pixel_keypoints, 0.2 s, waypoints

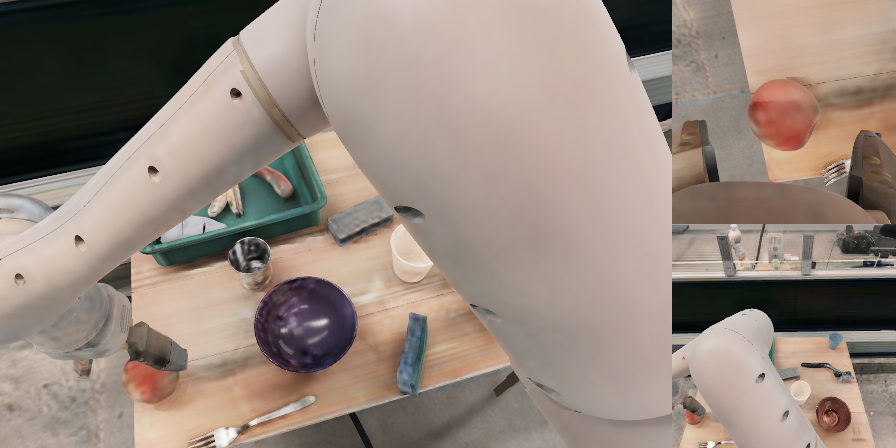R -281 199 628, -1 56 83, 99 -9 7, 123. Camera 736, 0 -56 -83

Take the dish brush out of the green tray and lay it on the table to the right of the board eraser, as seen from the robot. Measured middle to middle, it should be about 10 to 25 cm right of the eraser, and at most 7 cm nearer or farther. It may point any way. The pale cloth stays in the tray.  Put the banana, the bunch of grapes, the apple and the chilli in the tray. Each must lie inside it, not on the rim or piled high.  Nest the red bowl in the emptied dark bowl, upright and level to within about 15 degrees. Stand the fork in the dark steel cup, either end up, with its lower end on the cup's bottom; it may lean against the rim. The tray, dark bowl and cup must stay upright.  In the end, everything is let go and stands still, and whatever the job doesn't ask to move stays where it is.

R274676533255725528358709528
